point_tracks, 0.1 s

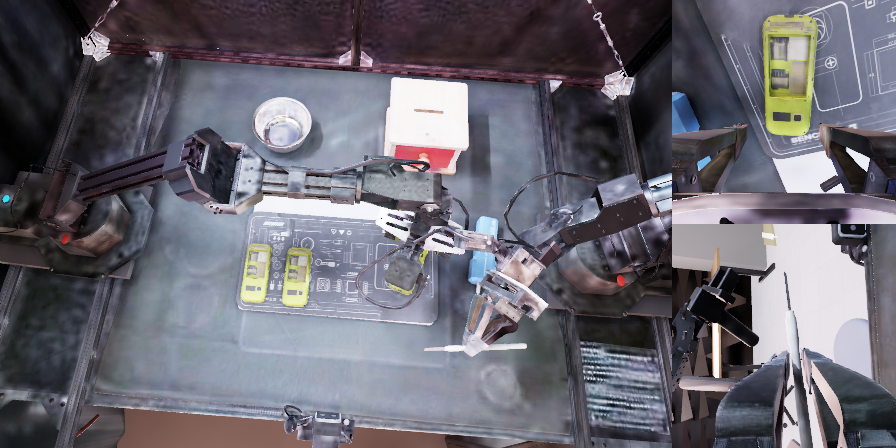R 191 173 667, -64 77 3, 1 -4 100, 7. L 154 34 866, 9 37 93, -92 -33 22, 63. Camera 865, 2 -37 -93
0: (525.1, 280.9, 0.663)
1: (473.0, 348.4, 0.653)
2: (467.8, 342.9, 0.680)
10: (425.3, 218.0, 0.755)
11: (398.3, 235.1, 0.875)
12: (441.1, 250.3, 0.857)

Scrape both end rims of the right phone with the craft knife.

0: (525.2, 281.0, 0.663)
1: (472.4, 347.7, 0.657)
2: (468.5, 343.6, 0.677)
10: (422.5, 225.4, 0.774)
11: (394.4, 240.3, 0.893)
12: (436.6, 256.0, 0.877)
